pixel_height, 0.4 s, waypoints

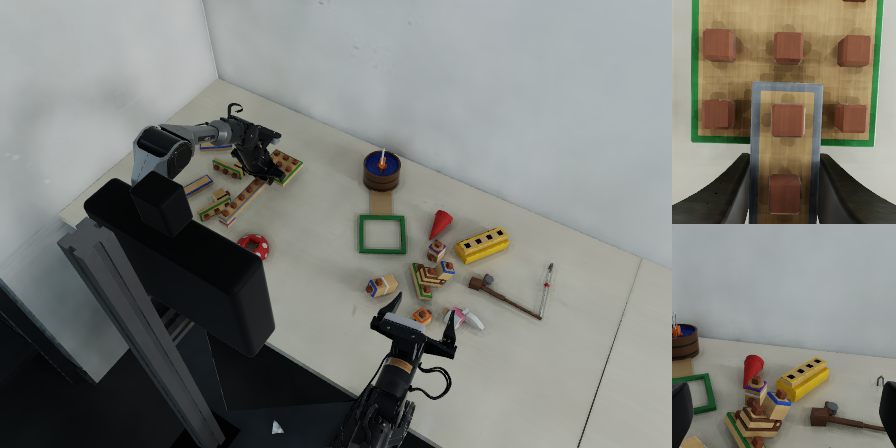R 166 950 524, 42 5 91, 91 -5 -42, 98. L -200 1112 1016, 14 97 21, 83 0 -55, 31. Camera 1176, -1 79 61, 100 1 0

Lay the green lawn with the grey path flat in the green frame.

L274182109498528501469
